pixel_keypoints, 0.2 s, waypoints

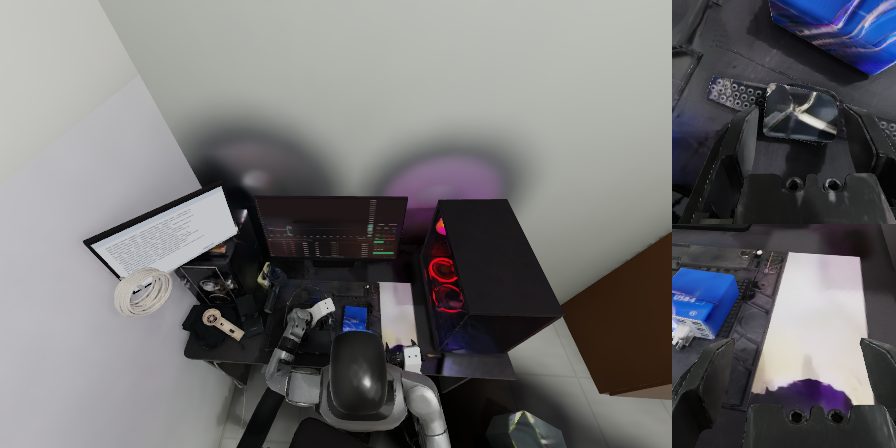R 219 412 927, -9 -49 86, 99 -8 6, 84. L -25 376 1067, 63 27 72, 40 68 -61, 57. Camera 1086, -3 -64 -77

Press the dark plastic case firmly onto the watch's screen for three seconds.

R575730500 L472637488496651492490629486
